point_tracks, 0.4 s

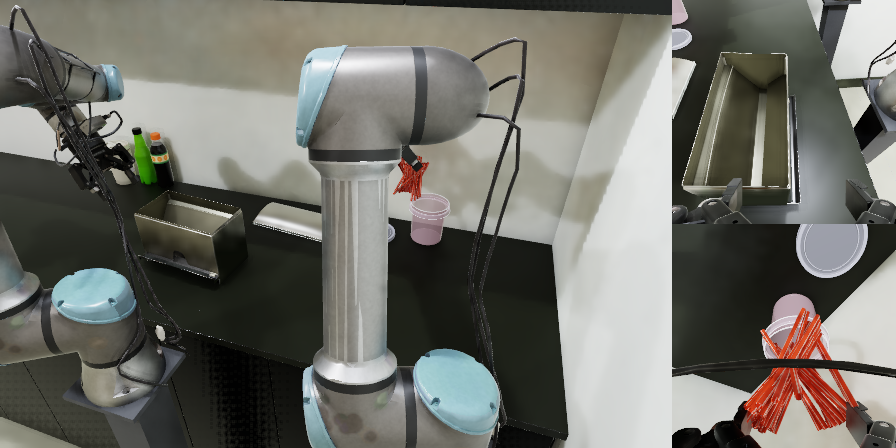R 195 -160 1149, 63 55 55, -26 -52 81, 80. L -520 -79 1097, 53 81 24, -42 50 -76, 87. Camera 744, -1 -84 -54
0: (385.4, 130.2, 1.083)
1: (420.3, 169.5, 1.108)
2: (404.8, 153.6, 1.190)
10: (90.2, 149.5, 1.068)
11: (104.9, 201.7, 1.056)
12: (139.2, 182.2, 1.138)

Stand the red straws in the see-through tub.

0: (414.2, 130.7, 1.111)
1: (444.2, 165.5, 1.153)
2: (434.0, 156.0, 1.202)
10: (90.3, 149.6, 1.068)
11: (104.9, 201.7, 1.056)
12: (139.3, 182.3, 1.138)
